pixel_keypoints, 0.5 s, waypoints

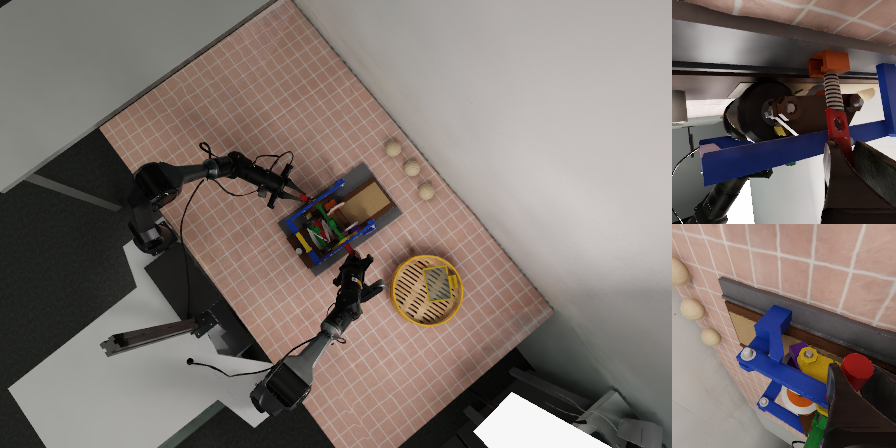R 55 100 1306, 8 -52 85, -71 57 42, 18. L -110 -86 1330, 84 40 36, 43 -90 0, 13. Camera 1400, 0 -14 -99

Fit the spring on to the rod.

R516587500521546503516552497 L431429491467451496464460495
